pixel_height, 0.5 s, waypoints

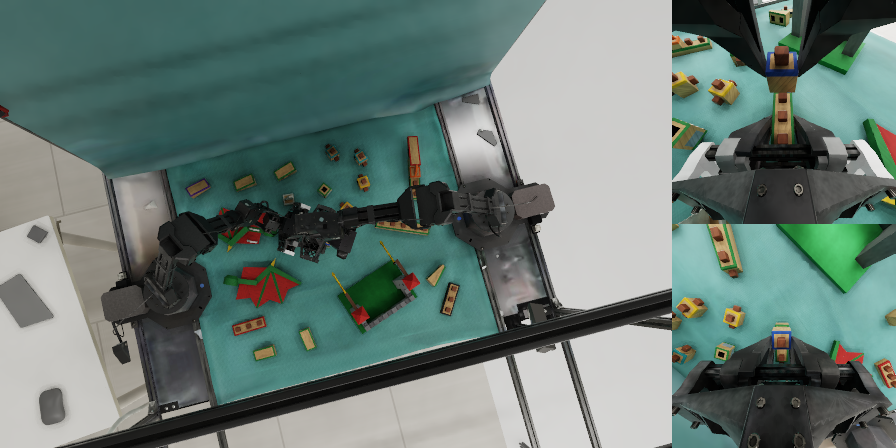R -18 1399 131, 27 96 -8, -32 1 -95, 30. L -46 1477 141, 82 51 -27, -32 1 -95, 31. Camera 1495, 1 99 12, 100 -1 0

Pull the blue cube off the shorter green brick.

R324238103500502502470 L316238018498501498469
